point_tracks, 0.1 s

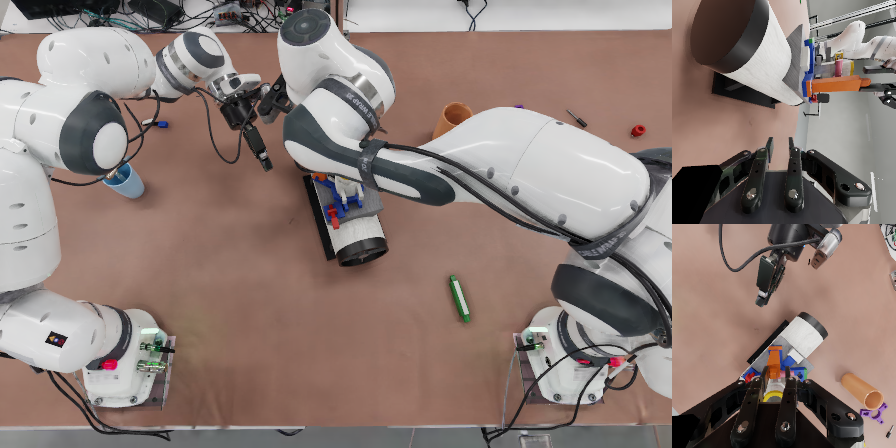R -26 -158 859, 5 29 96, 48 -85 24, 27. L -173 -147 996, 48 87 9, 20 -1 -98, 25. Camera 1038, 0 -35 -94
0: (318.8, 120.3, 0.744)
1: (318.4, 159.2, 0.853)
2: (329.0, 141.7, 0.864)
10: (242.7, 121.7, 0.985)
11: (266.9, 163.6, 0.974)
12: (266.4, 166.3, 1.018)

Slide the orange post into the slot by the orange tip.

0: (316.8, 111.5, 0.719)
1: (316.6, 152.8, 0.828)
2: (327.3, 135.1, 0.839)
10: (242.8, 121.8, 0.985)
11: (266.9, 163.6, 0.974)
12: (266.4, 166.3, 1.018)
